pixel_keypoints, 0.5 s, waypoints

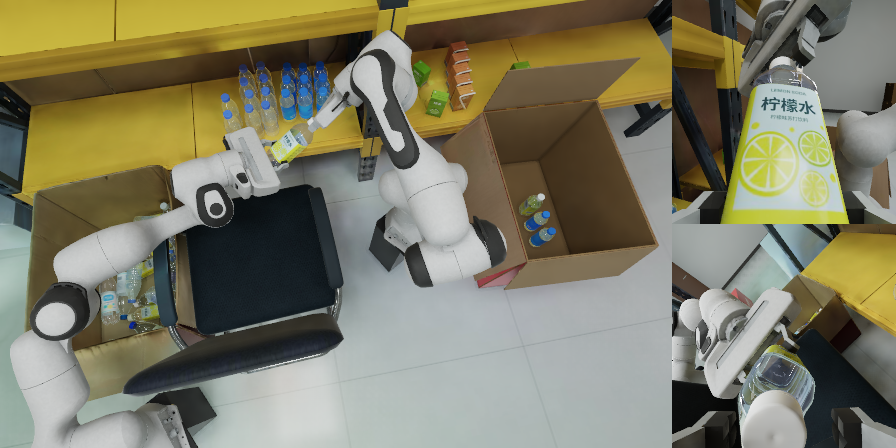R -52 -263 1006, -70 54 46, 15 -52 84, 55. L -155 -190 1054, 88 -32 36, 44 84 -31, 56. Camera 1734, 0 -34 -94

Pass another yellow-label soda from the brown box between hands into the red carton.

R512302500475358494482344502 L401414499446404505441388493
